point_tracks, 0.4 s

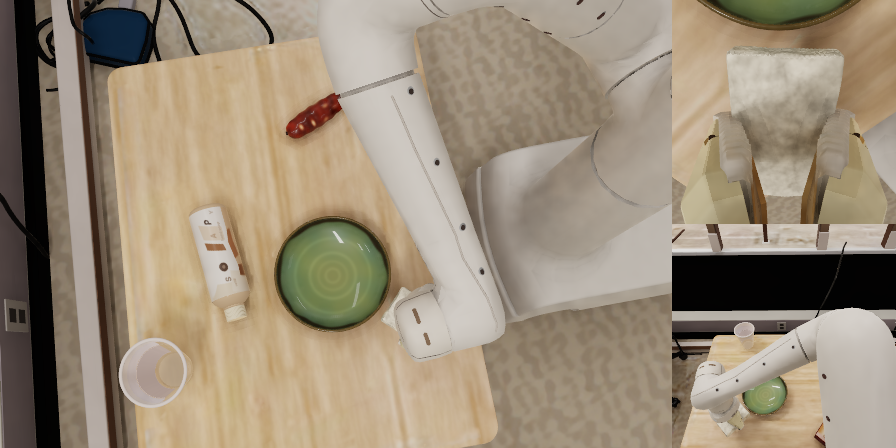R 138 160 945, 0 21 98, 54 -82 18, 65. Camera 1048, 0 -21 -98
0: (434.2, 319.0, 0.828)
1: (408.1, 345.8, 0.937)
2: (435.0, 300.8, 0.953)

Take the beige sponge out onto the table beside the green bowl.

0: (439.1, 325.6, 0.868)
1: (416.9, 347.0, 0.978)
2: (437.1, 310.8, 0.991)
